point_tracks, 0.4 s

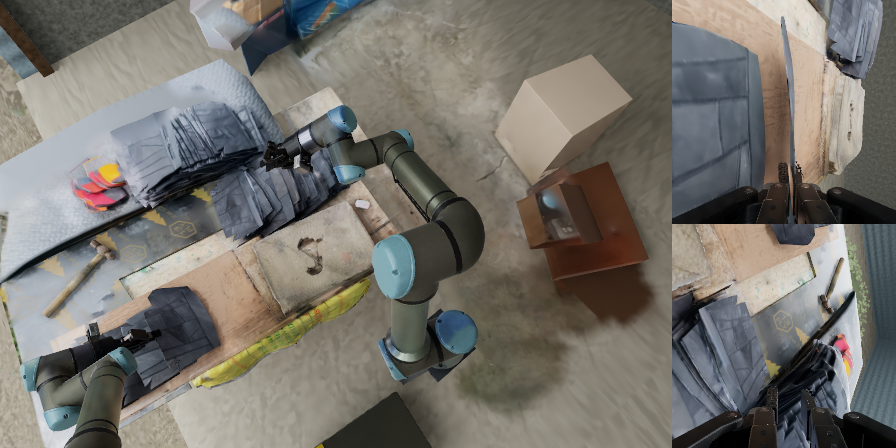R -210 -179 1287, -77 30 57, -64 -30 -71, 21. L -532 328 1262, 73 -17 66, 44 -63 -64, 4. Camera 1372, 0 -42 -91
0: (294.6, 148.7, 1.219)
1: (271.5, 167.4, 1.302)
2: (261.2, 162.0, 1.272)
10: (112.5, 349.4, 1.182)
11: (156.8, 332.8, 1.254)
12: (155.5, 336.6, 1.270)

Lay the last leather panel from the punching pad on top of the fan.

0: (294.7, 148.6, 1.219)
1: (271.6, 167.4, 1.302)
2: (261.2, 161.9, 1.272)
10: (113.6, 350.0, 1.187)
11: (157.6, 333.7, 1.261)
12: (156.5, 336.8, 1.273)
